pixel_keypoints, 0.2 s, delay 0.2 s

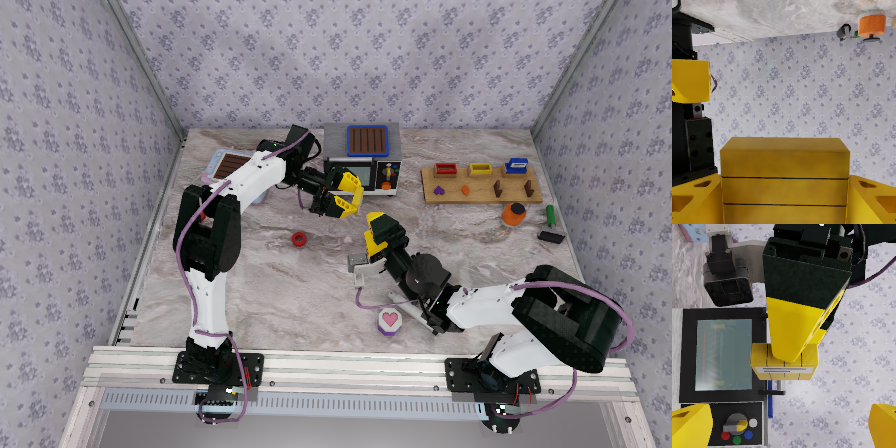R 77 7 837, -52 -73 43, -1 -51 -86, 74. L 43 -56 875, 92 38 7, 30 -82 48, 50. Camera 906, -2 -53 -85

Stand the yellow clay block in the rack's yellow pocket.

R557552524527507528528472525 L471434501522449498515480504
